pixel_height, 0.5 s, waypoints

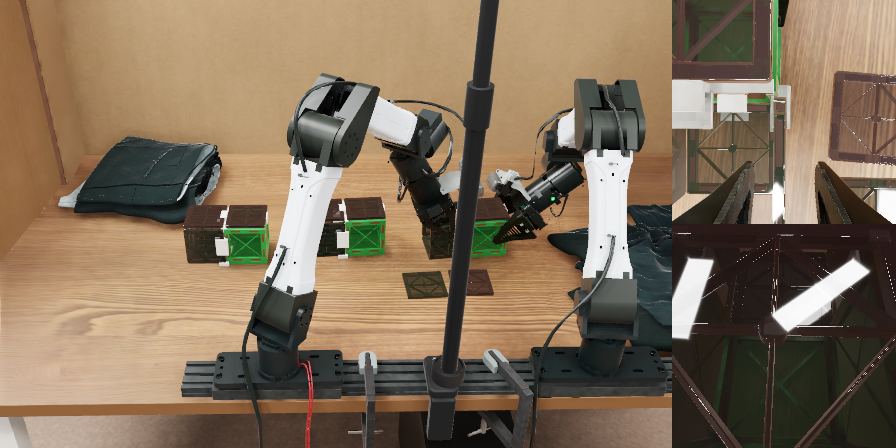R 314 819 1245, -75 66 -6, -10 -1 100, 78. L 213 785 1193, 48 87 4, 9 -1 -100, 33. Camera 862, 0 54 84, 100 0 0

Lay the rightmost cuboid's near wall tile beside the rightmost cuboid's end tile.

R494228043500500500491 L449226079501499498501
